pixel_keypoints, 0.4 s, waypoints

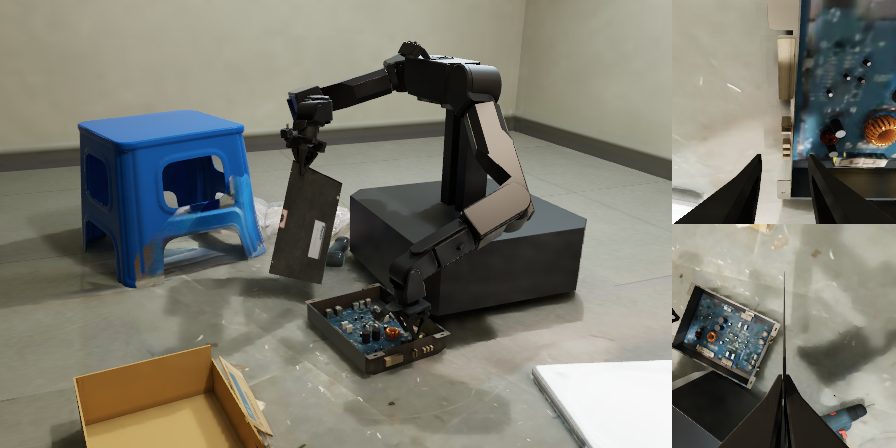R -97 -149 1761, -15 99 -3, -81 -10 57, 2. L 192 272 1580, 13 91 40, -49 -29 82, 36. Camera 897, 0 -94 -34

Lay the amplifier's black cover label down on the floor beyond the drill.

R468367511459427518455425513 L571599501568651503582668499
